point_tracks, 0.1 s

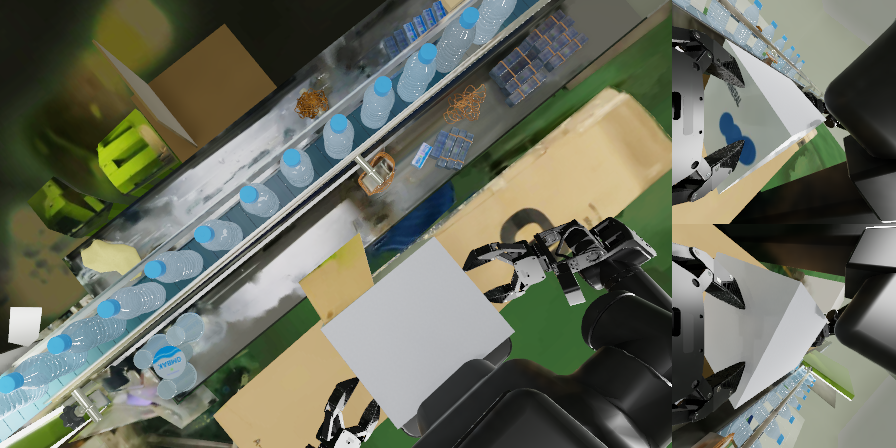R 288 143 853, -83 43 36, -56 -70 -45, 95. L 81 347 843, 54 -74 40, 50 66 55, 95. Camera 1082, 0 -5 -100
0: (515.9, 266.5, 0.810)
1: (473.0, 302.5, 0.879)
2: (452.5, 271.0, 0.827)
10: (343.6, 430.3, 0.795)
11: (383.0, 389.6, 0.875)
12: (360.0, 367.3, 0.811)

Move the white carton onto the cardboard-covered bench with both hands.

0: (516.9, 274.3, 0.819)
1: (474.0, 309.3, 0.886)
2: (454.6, 279.6, 0.831)
10: (350.9, 432.3, 0.805)
11: (389.4, 391.5, 0.883)
12: (368.0, 370.8, 0.817)
